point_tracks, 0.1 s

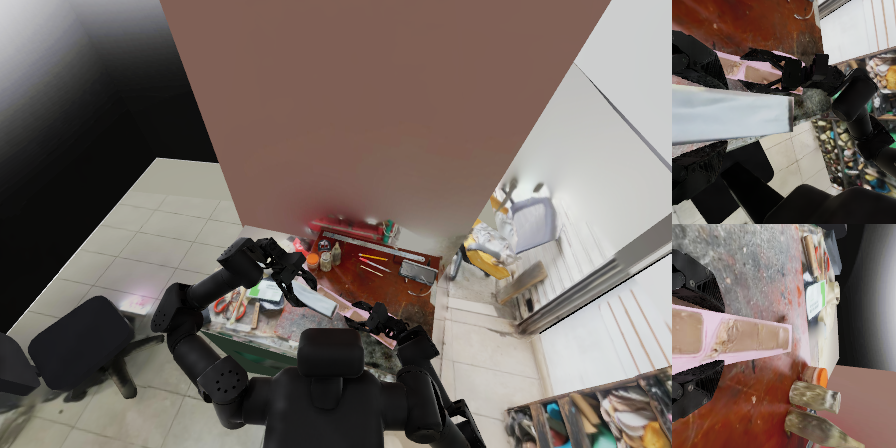R 53 367 1194, -74 -11 66, 57 -63 53, 56. L -87 259 975, 54 74 39, -49 66 -57, 58. Camera 1156, 2 -64 -77
0: (372.1, 320.5, 1.114)
1: (343.7, 318.2, 1.174)
2: (353.4, 303.9, 1.214)
10: (289.8, 275.8, 0.928)
11: (304.5, 308.6, 0.953)
12: (316.8, 290.4, 0.997)

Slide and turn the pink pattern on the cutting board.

0: (370.2, 326.1, 1.102)
1: (342.3, 321.1, 1.168)
2: (353.3, 308.1, 1.206)
10: (289.8, 275.9, 0.928)
11: (307.9, 303.7, 0.965)
12: (313.7, 295.0, 0.985)
